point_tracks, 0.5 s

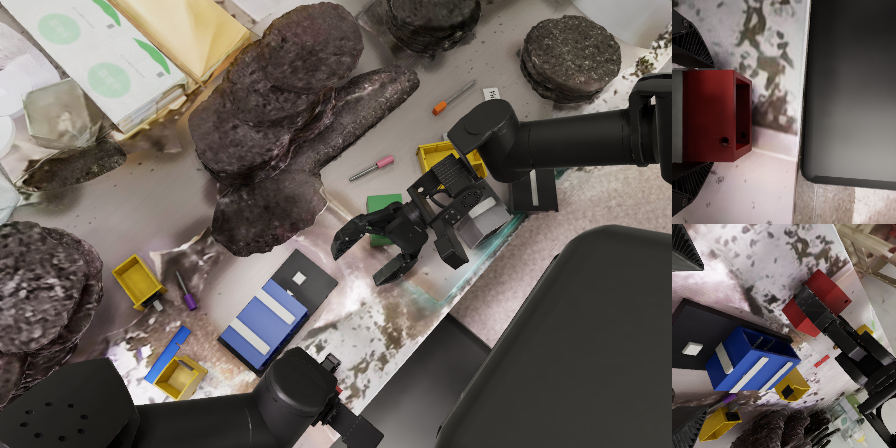R 17 88 876, -70 64 31, -67 -46 -58, 108. L -40 292 887, 1 31 95, -63 74 -24, 82. Camera 946, 0 -31 -95
0: (396.0, 230.4, 0.838)
1: (368.7, 287.9, 0.913)
2: (320.2, 258.7, 0.838)
10: (309.6, 388.7, 0.773)
11: (294.6, 412.2, 0.875)
12: (331.6, 365.4, 0.899)

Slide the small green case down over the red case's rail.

0: (396.0, 230.4, 0.838)
1: (368.6, 287.8, 0.913)
2: (320.2, 258.7, 0.838)
10: (308.4, 388.9, 0.741)
11: (292.5, 413.4, 0.843)
12: (331.2, 364.8, 0.868)
